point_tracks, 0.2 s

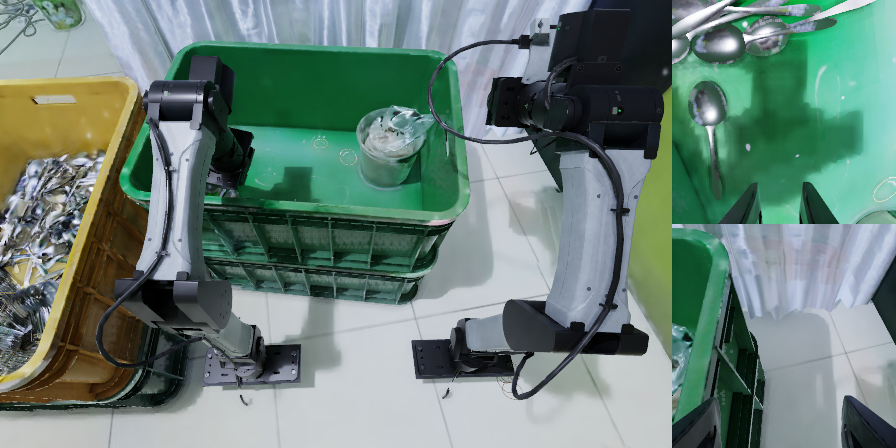R 282 -201 584, 5 -38 92, 100 3 -4, 59. L -181 -93 684, 1 23 97, 24 -95 22, 21. Camera 941, -2 -48 -87
0: (546.4, 105.9, 0.473)
1: (485.5, 99.4, 0.586)
2: (535.5, 100.2, 0.582)
10: (219.7, 147.5, 0.567)
11: (243.4, 165.0, 0.688)
12: (237.0, 184.9, 0.679)

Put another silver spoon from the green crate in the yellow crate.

0: (546.4, 105.8, 0.473)
1: (485.2, 99.3, 0.585)
2: (535.7, 100.1, 0.582)
10: (240.5, 166.0, 0.607)
11: (260.5, 189.4, 0.725)
12: (253.5, 207.7, 0.710)
